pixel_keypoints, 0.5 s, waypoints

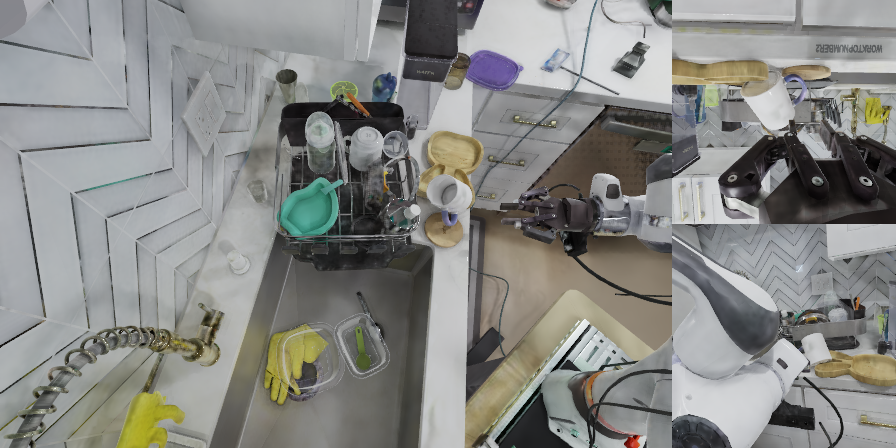R 394 -23 765, -96 -2 28, -15 88 -45, 35. Camera 765, 0 -45 -89

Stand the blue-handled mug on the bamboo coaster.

R729441364664438438664477441
